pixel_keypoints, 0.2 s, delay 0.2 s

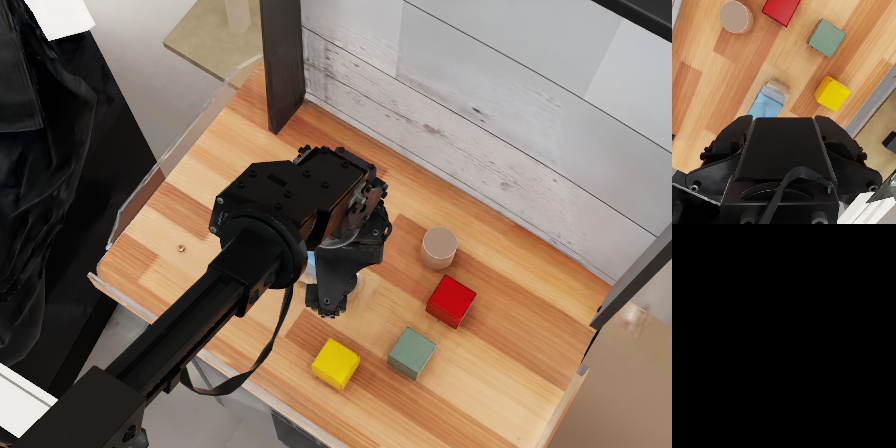R -3 29 700, 2 34 94, -6 94 -34, 52. Camera 773, 0 -36 -93

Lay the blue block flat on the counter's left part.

R479434563508471550458588552
